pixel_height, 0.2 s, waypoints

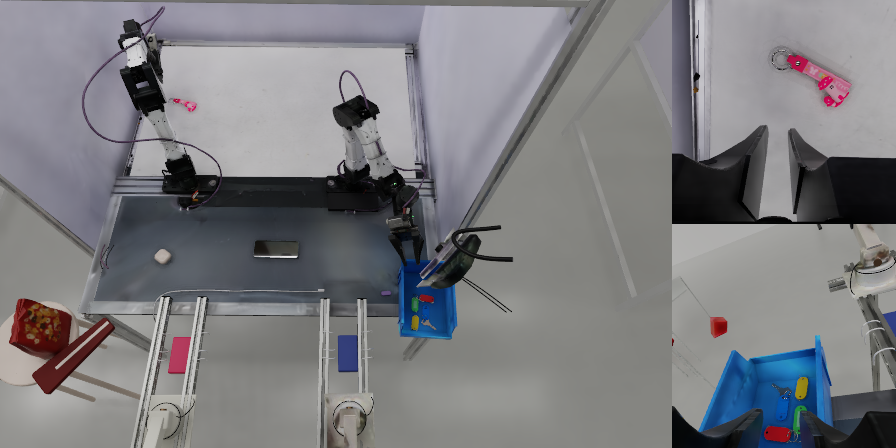R 223 1219 491, 8 18 -98, -94 33 -1, 29. L -693 1250 1262, -7 91 41, 98 0 18, 16. Camera 1406, 0 89 45, 100 0 0

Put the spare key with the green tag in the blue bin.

R407255190500497499499 L158080156500500500501
